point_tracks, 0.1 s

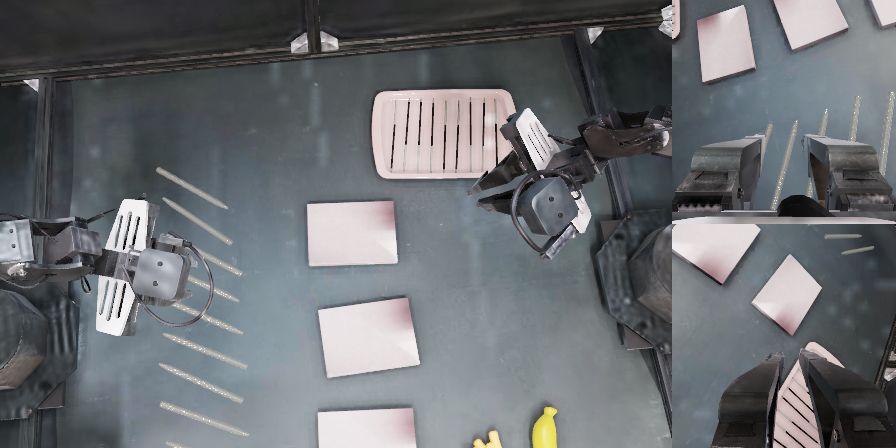R 176 -35 817, -68 28 67, -55 -80 -22, 10. L -185 67 827, 54 20 82, -16 98 -13, 29. Camera 937, -1 -32 -95
0: (569.6, 162.0, 0.737)
1: (485.7, 205.5, 0.821)
2: (473.3, 185.5, 0.814)
10: (107.0, 263.4, 0.729)
11: (182.9, 297.2, 0.824)
12: (190.4, 258.6, 0.830)

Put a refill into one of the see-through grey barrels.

0: (554.0, 139.4, 0.752)
1: (479.2, 185.1, 0.843)
2: (465.5, 167.0, 0.836)
10: (123.4, 257.2, 0.743)
11: (187.3, 293.0, 0.843)
12: (196.6, 256.2, 0.850)
